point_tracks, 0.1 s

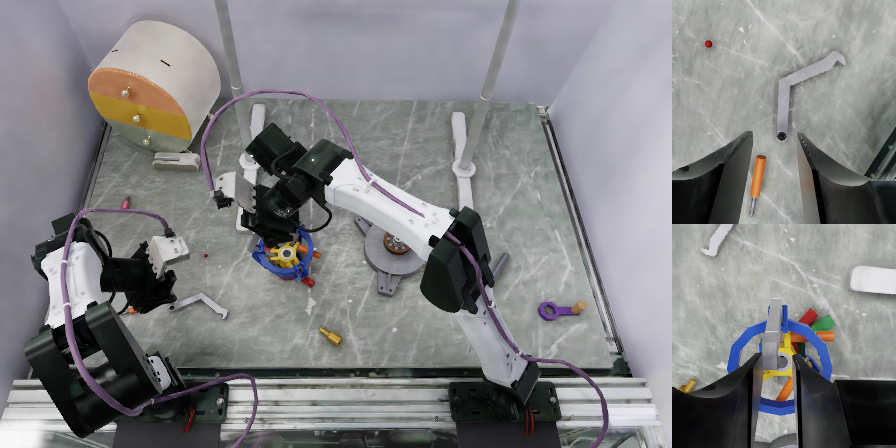R -128 22 922, -60 47 65, -8 -84 53, 24. L -317 120 926, 55 11 83, 48 77 -42, 38. Camera 954, 4 -51 -86
0: (303.1, 204.1, 0.844)
1: (268.1, 245.7, 0.910)
2: (267.9, 225.9, 0.934)
10: (109.1, 287.1, 0.826)
11: (173.6, 300.2, 0.913)
12: (163.4, 275.0, 0.938)

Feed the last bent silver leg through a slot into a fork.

0: (303.9, 200.1, 0.834)
1: (266.6, 241.9, 0.899)
2: (266.2, 221.3, 0.922)
10: (113.7, 293.5, 0.841)
11: (179.0, 305.7, 0.923)
12: (169.5, 280.1, 0.949)
